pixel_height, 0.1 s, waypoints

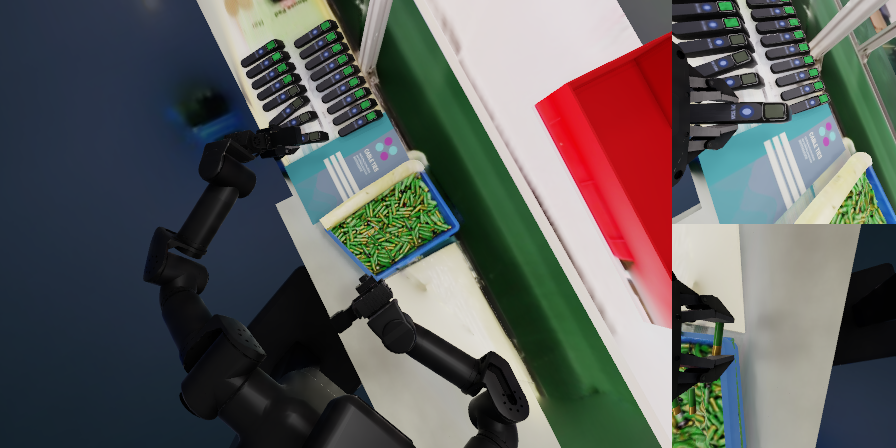R 106 1135 -128, 8 100 6, -62 1 79, 44. L -127 1113 296, 50 83 26, 15 21 -97, 31. Camera 1215, 0 100 5, 100 0 0

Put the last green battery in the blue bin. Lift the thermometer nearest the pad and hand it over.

R374280082501501500456 L295145102500506500469
